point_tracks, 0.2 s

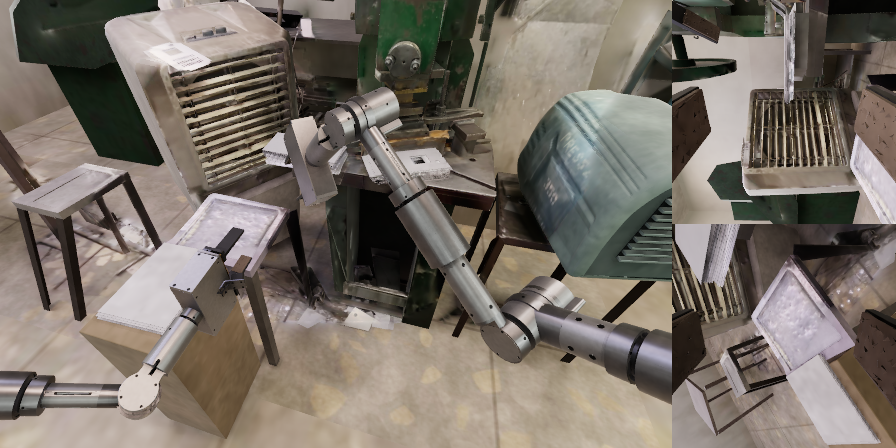R -89 -102 724, -32 11 94, 31 95 -1, 78. L -202 50 673, 30 -67 69, 0 72 70, 78. Base. Head 0 42. Camera 544, 0 -75 -67
0: (309.4, 163.8, 0.611)
1: (290.1, 158.5, 0.725)
2: (303.6, 199.5, 0.724)
10: (207.3, 294.4, 0.591)
11: (244.5, 262.6, 0.707)
12: (234.9, 231.6, 0.639)
base: (0.000, 0.000, 0.000)
head: (0.000, 0.730)

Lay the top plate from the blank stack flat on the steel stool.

0: (309.6, 163.8, 0.611)
1: (290.2, 158.5, 0.725)
2: (303.7, 199.5, 0.724)
10: (207.3, 294.4, 0.590)
11: (244.5, 262.7, 0.707)
12: (234.9, 231.6, 0.639)
base: (0.010, -0.003, 0.005)
